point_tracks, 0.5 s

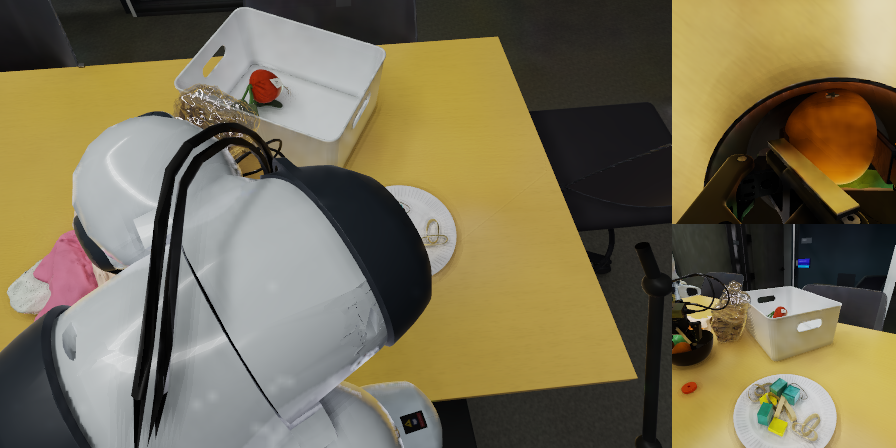R -242 41 857, 0 48 88, -72 61 -33, 60. Camera 820, 0 -47 -88
0: (195.6, 214.1, 0.752)
1: (229.2, 232.1, 0.870)
2: (196.2, 257.5, 0.843)

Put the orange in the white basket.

0: (184.0, 196.3, 0.705)
1: (213.1, 224.0, 0.817)
2: (195.4, 237.2, 0.804)
